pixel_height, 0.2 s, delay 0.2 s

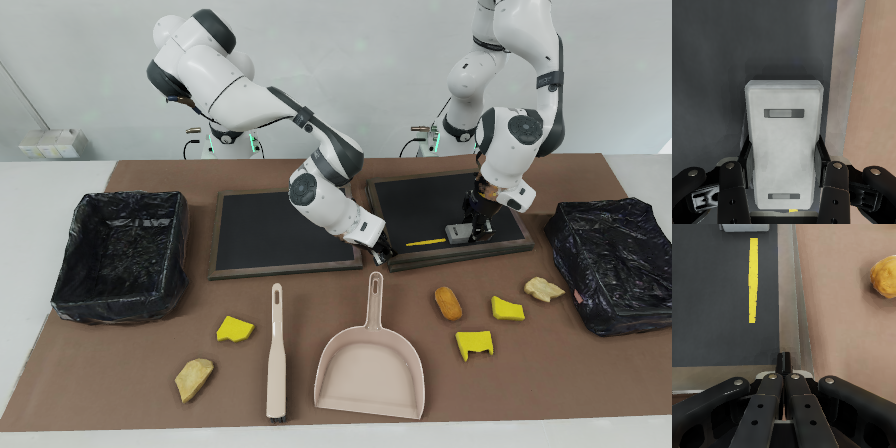R 144 840 538, 62 78 7, 12 0 -99, 0. L 357 841 607, -5 100 -1, 12 -1 -99, 49. Camera 889, 0 80 60, 100 0 0

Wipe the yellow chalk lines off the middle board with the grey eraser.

R391254042500499501499 L444237042501500498459
